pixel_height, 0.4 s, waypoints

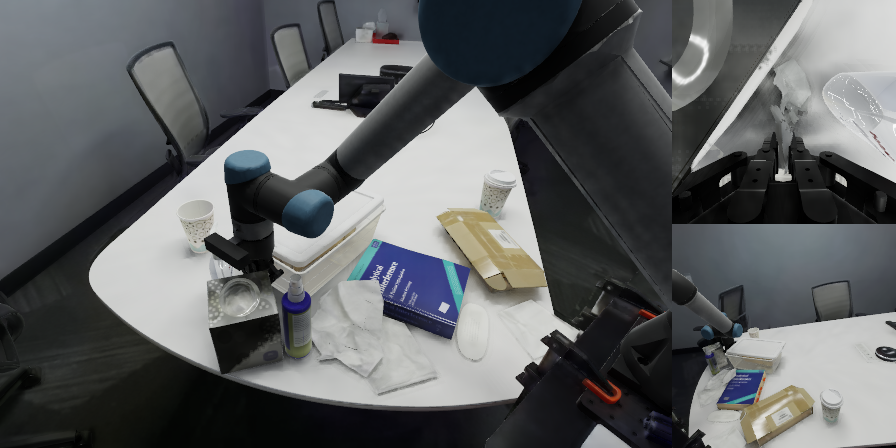R -145 575 560, -2 100 2, -80 -2 60, 7. Camera 619, 2 59 81, 100 -3 0

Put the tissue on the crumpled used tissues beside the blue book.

R258271088500500500493
